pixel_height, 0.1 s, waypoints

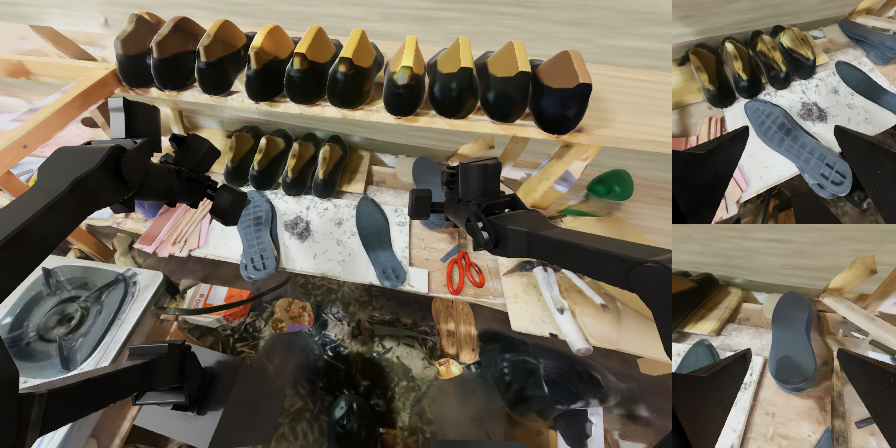R 239 485 436, 1 57 82, 100 1 -2, 86. L -213 407 381, 37 74 56, 84 0 -54, 86. Camera 591, -1 80 60, 100 1 0

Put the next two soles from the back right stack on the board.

R444197105501499499501 L229193184500500500499
